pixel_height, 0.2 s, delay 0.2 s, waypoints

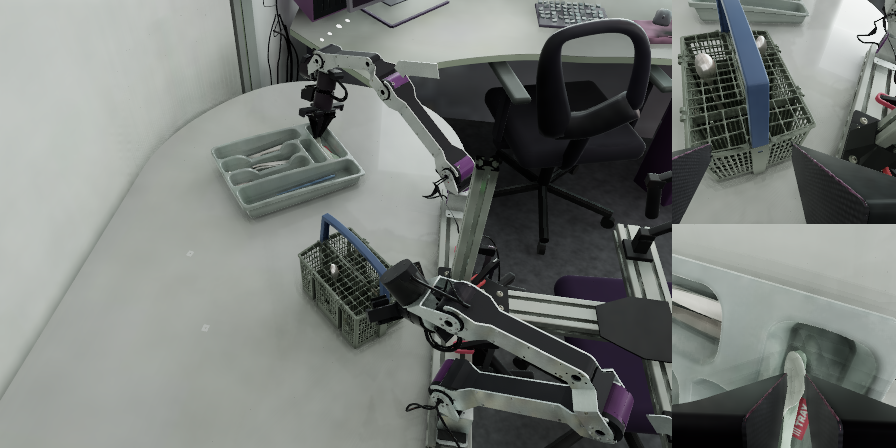R -58 1028 1387, -18 95 -25, 69 30 65, 13. L 108 869 658, -21 67 71, 95 -3 31, 49. Camera 1064, 0 71 70, 100 0 0

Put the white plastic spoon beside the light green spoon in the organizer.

R318129056499501499501 L394297195501500501501
